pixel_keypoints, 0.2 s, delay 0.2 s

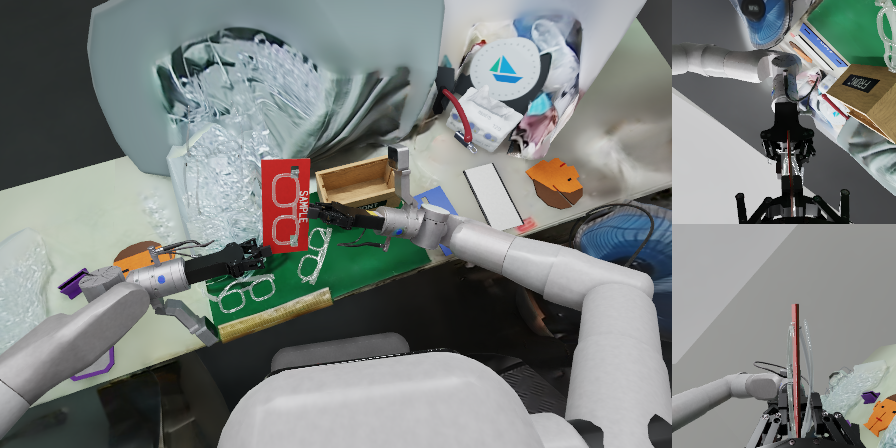R -40 -23 659, -91 -12 -39, -33 -36 87, 22. L -126 47 655, 93 -26 25, -33 -36 87, 3. Camera 844, 0 -37 -93

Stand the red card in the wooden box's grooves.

R530492492475486487468473495 L361569500429537496431542503
